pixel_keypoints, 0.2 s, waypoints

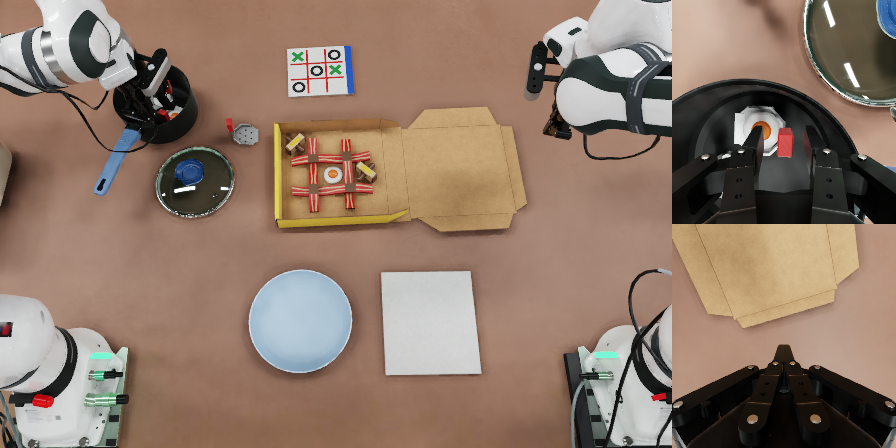R 403 -177 981, 3 35 94, 24 -91 33, 0. L -376 -241 1138, 23 43 88, -35 88 -34, 36. Camera 1032, -1 -36 -93

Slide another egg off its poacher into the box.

R739304500713364501714355499 L298279498327340504330329493
